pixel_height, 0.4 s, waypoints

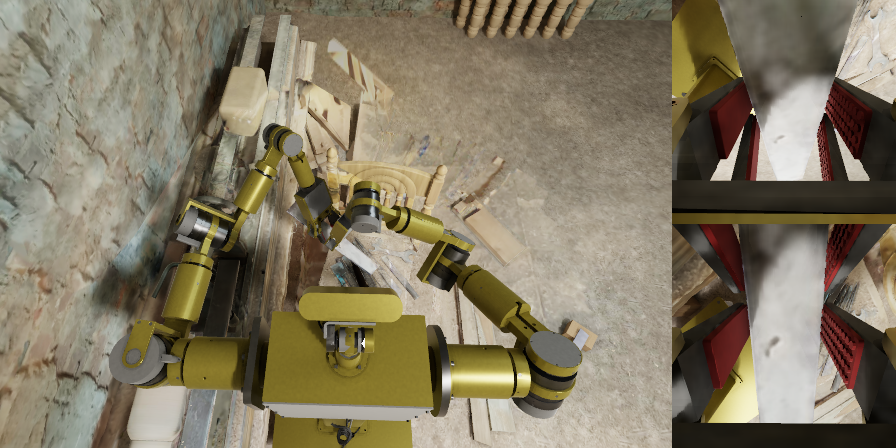R -2 1038 569, -20 97 16, 64 1 77, 48. L -29 1039 591, 26 94 -22, 65 0 76, 50. Camera 1445, 0 86 52, 100 1 0

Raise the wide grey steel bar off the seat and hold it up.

R337240408500500500518 L329234405500499500480
